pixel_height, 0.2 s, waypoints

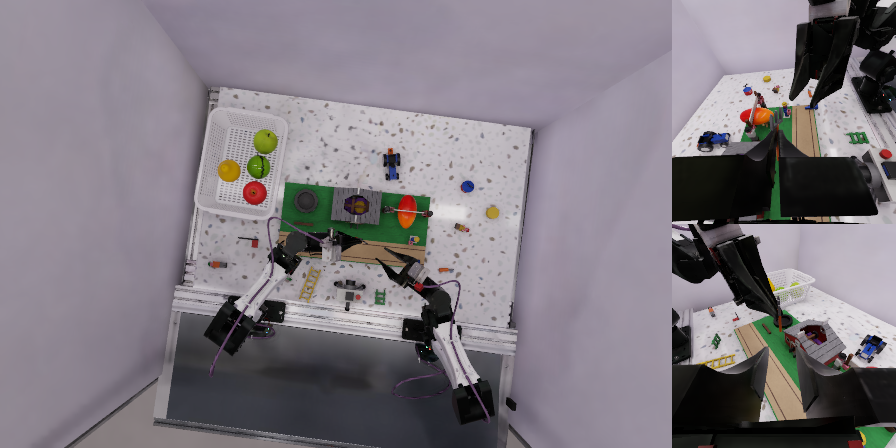R 134 1222 -48, -79 -7 62, 61 4 79, 34. L 56 1213 -4, 100 2 -2, -3 16 -99, 4. Camera 1429, -1 100 4, 100 1 0

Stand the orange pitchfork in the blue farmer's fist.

R377257234510494508499 L354244219502505496496
